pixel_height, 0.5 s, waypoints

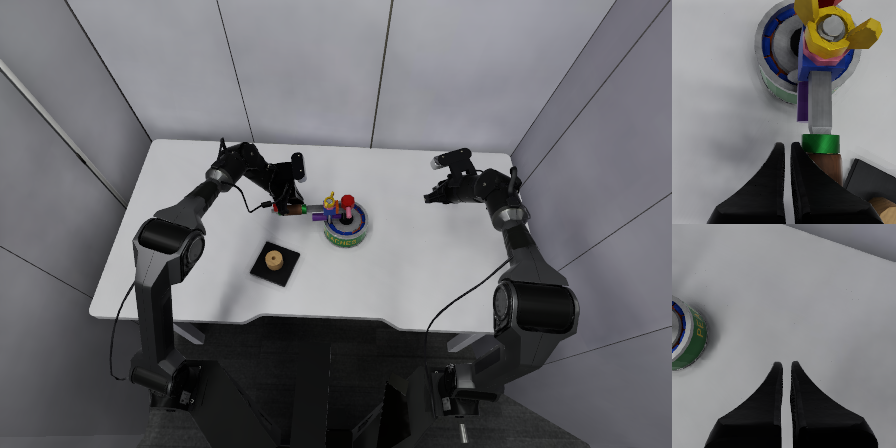R 271 737 518, -21 82 53, 93 0 36, 2. L -82 806 529, 50 87 6, 13 -1 -99, 1. Camera 936, 2 87 49, 100 -2 0

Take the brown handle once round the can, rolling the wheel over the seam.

R439191200500500500500 L297220130501510492499
